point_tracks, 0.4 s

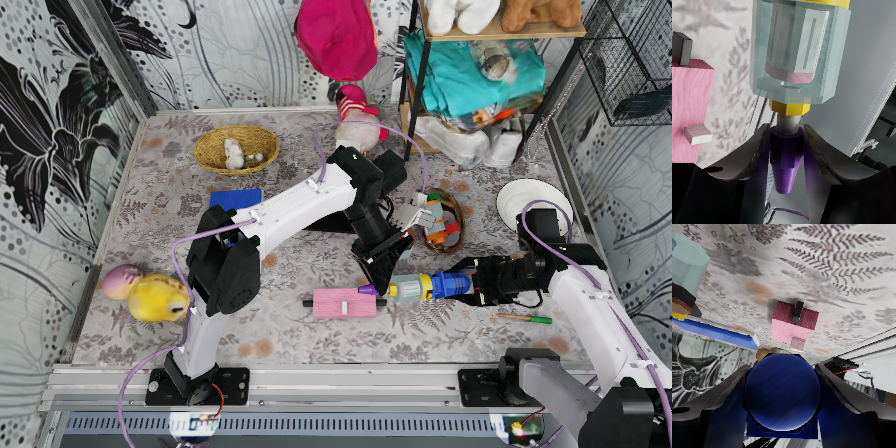R 228 120 788, -47 26 85, 8 97 -25, 42. L 85 113 748, 47 81 35, 30 23 -93, 22. Camera 852, -3 -50 -86
0: (501.5, 276.3, 0.686)
1: (449.4, 269.5, 0.795)
2: (454.2, 301.1, 0.780)
10: (352.0, 233.2, 0.706)
11: (386.1, 288.6, 0.729)
12: (377.1, 280.4, 0.767)

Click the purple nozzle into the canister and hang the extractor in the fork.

0: (501.5, 276.0, 0.686)
1: (451.0, 279.6, 0.790)
2: (452.5, 289.8, 0.786)
10: (353.4, 235.4, 0.706)
11: (385.6, 287.8, 0.741)
12: (381.3, 283.6, 0.759)
